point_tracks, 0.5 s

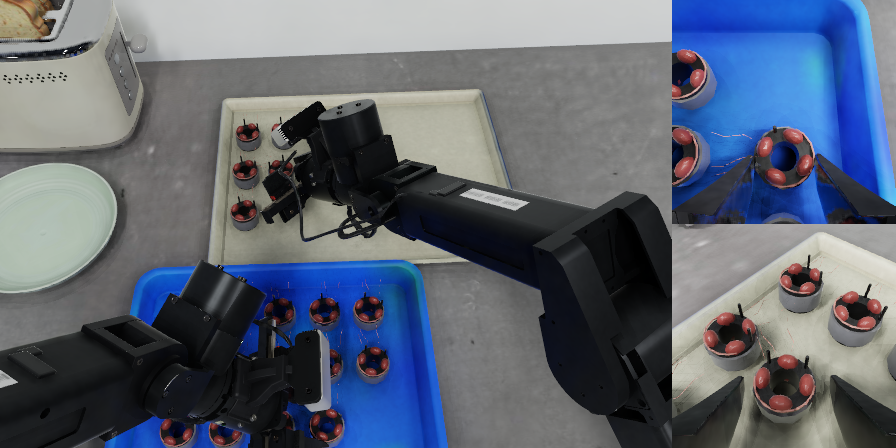R -68 -68 768, -59 -15 79, 71 -57 42, 50. L -20 199 569, 60 46 65, 4 80 -60, 35. Camera 604, 0 -59 -81
0: (338.7, 181.0, 0.673)
1: (265.5, 187.1, 0.753)
2: (304.2, 159.4, 0.782)
10: (228.2, 391.8, 0.491)
11: (316.5, 453.2, 0.552)
12: (315.5, 397.3, 0.585)

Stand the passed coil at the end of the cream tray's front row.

0: (370.4, 168.6, 0.626)
1: (284.7, 183.1, 0.700)
2: (321.1, 150.9, 0.733)
10: (221.2, 359.2, 0.460)
11: (315.5, 419.5, 0.526)
12: (314.8, 378.1, 0.550)
